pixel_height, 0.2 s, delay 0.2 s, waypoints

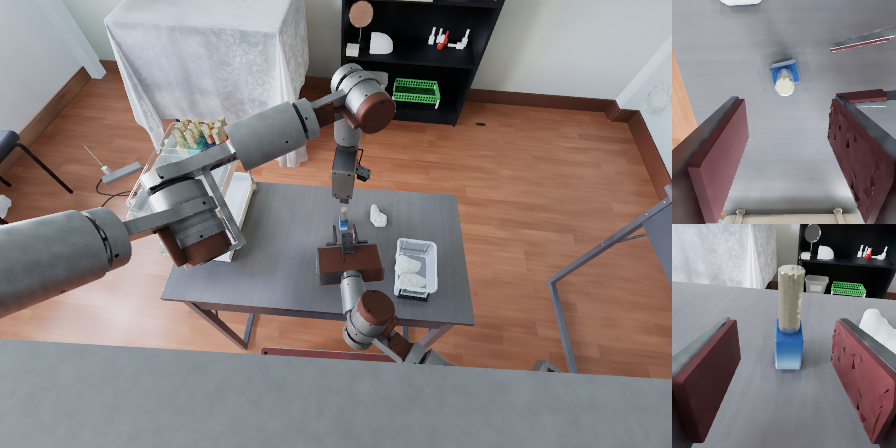R 22 720 432, -8 30 95, 100 0 8, 44. L 23 628 489, 0 100 0, -14 0 -99, 39. Base. Head 3 58. Camera 790, 0 85 53, 100 0 0

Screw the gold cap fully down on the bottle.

R344230073499500500499 L345192163500500500501 B499501500 E499498
